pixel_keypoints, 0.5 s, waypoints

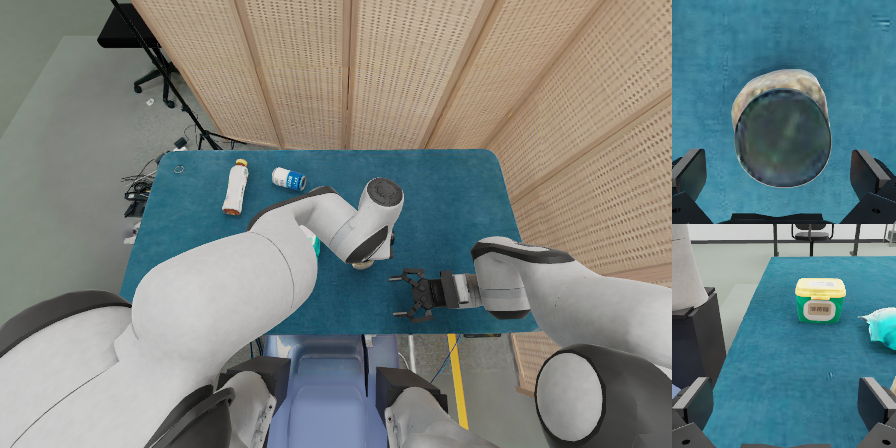R 163 208 710, -96 15 25, -5 -92 38, 85. L 92 68 765, 0 39 92, -100 1 -1, 85. Camera 858, 0 -37 -93

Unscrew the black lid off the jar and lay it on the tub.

R601598513558628512555572510 L536512505516533506546533505
